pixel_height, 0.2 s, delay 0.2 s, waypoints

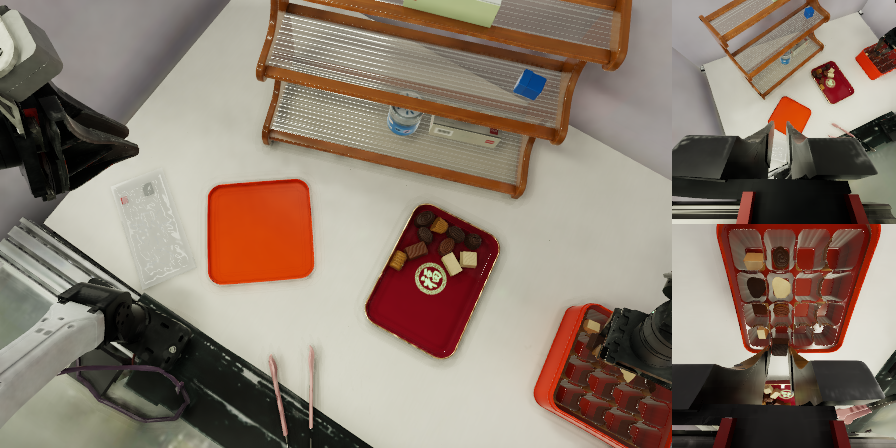R 415 667 1, 32 93 -20, -49 -2 -87, 26. L -210 390 199, 73 48 49, 56 -1 -83, 20. Camera 762, 1 96 27, 100 -1 0

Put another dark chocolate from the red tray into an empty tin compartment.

R599346074501499500494 L120139373501499501499
